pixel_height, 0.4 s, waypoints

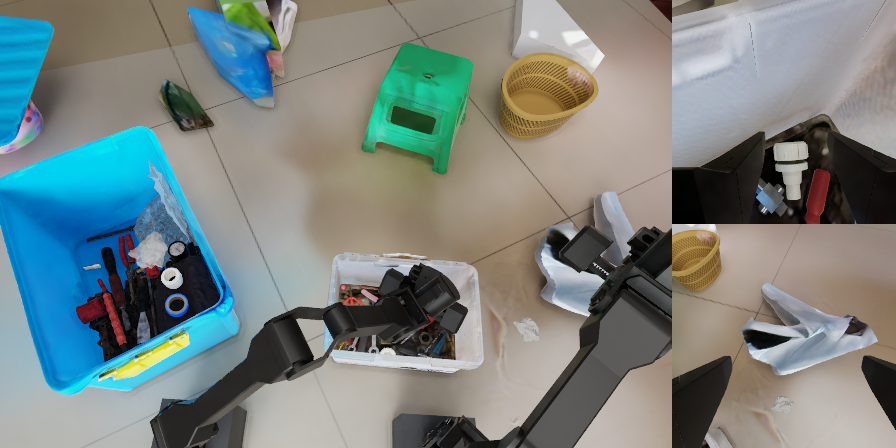R 452 633 262, 55 65 52, 68 0 -73, 86. L 220 971 353, 42 72 55, 84 -8 -53, 43. Camera 1071, 1 88 48, 100 -1 0

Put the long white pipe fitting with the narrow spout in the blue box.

R630272439500500500500 L428299037503498500499
